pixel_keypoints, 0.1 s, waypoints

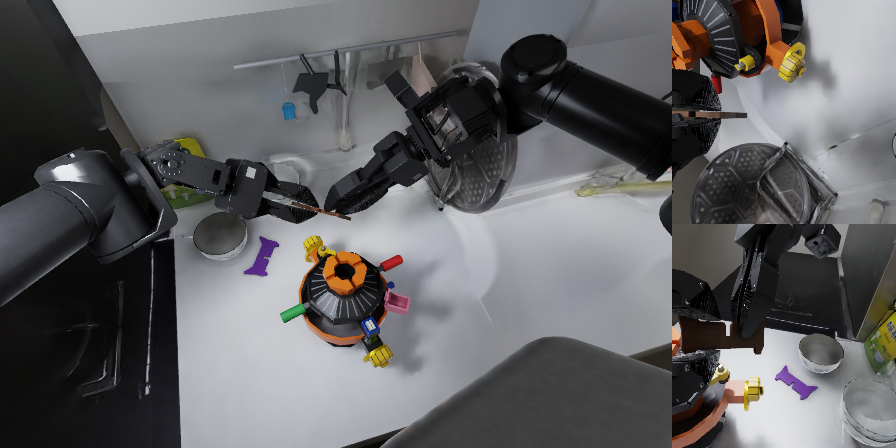R -1 -26 633, -74 53 41, 56 15 82, 30. L -42 -27 650, 74 20 65, 26 -96 0, 6. Camera 766, 0 -56 -83

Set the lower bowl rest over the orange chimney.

R556415498488472489509482508 L416450500478469499475486499
